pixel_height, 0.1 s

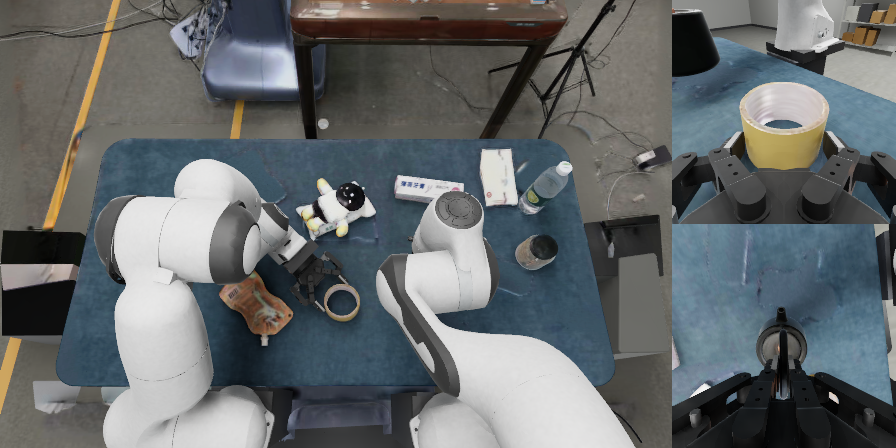R 178 907 260, 1 100 0, -25 0 -97, 7. L -16 1085 243, 67 42 -61, -67 0 -74, 79. Camera 1112, -1 93 38, 100 1 0

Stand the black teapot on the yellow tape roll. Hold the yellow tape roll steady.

R414270220500500500493 L334296028500500500460
